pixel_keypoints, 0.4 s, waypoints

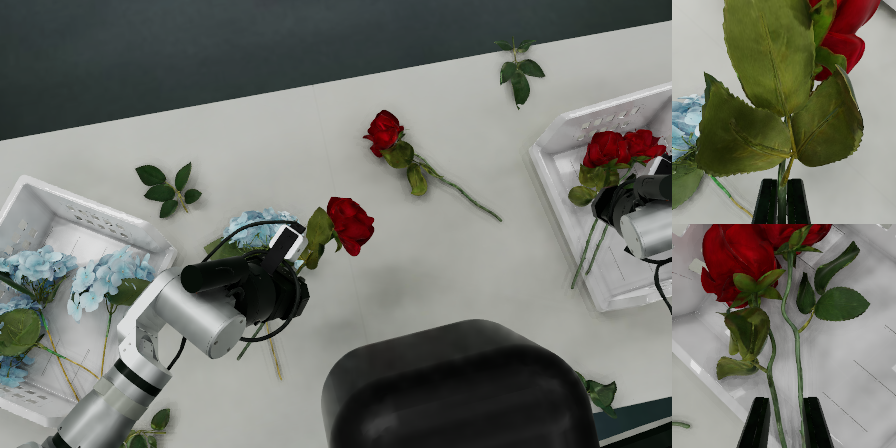R 492 -18 1109, 10 -8 99, 86 51 -5, 21. L -71 93 1010, 46 -7 88, 78 51 -36, 5. Camera 1158, 0 -28 -96

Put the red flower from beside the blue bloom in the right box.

R798516416747487420769507429 L424575492492558462483554468
